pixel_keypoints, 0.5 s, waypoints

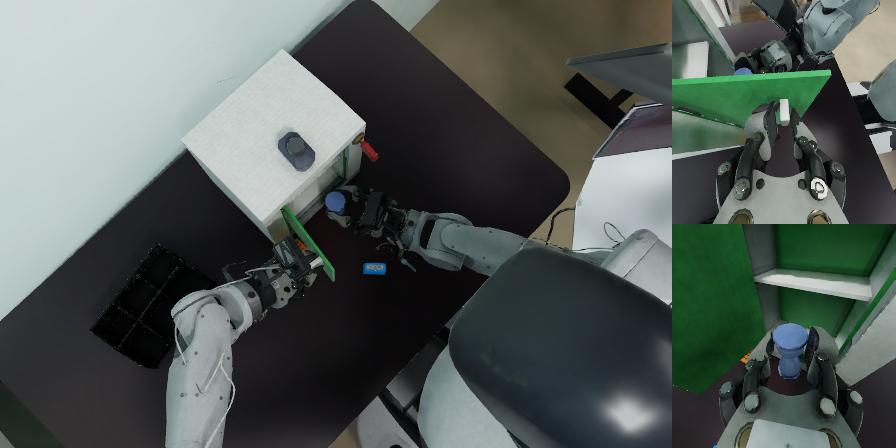R -3 -44 1222, -94 -32 11, 34 -92 19, 44. L -41 77 1130, 72 -37 58, 56 82 -16, 12. Camera 1334, 0 -19 -98

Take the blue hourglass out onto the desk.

R587500524528490526537454524 L442604499490560502482546501
